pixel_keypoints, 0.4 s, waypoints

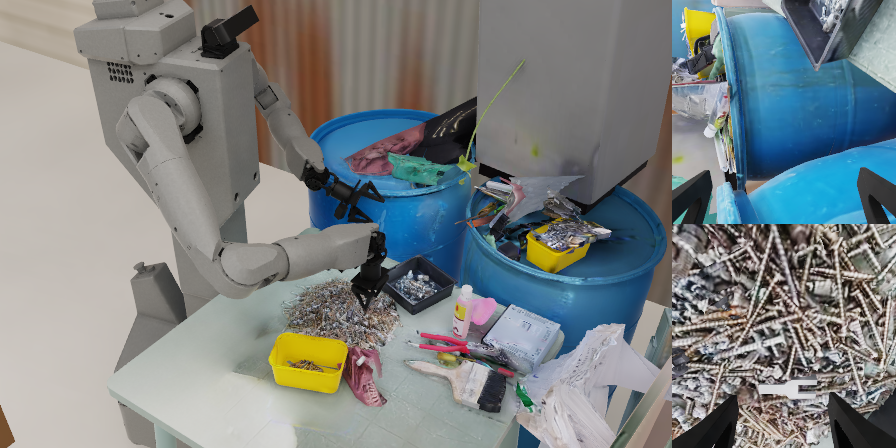R 96 216 1941, 0 82 57, 58 -46 67, 56. L 122 -42 2107, 87 49 -6, -35 69 64, 89. Camera 1317, 0 -83 -56

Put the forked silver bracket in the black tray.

R534572506525632505540609508
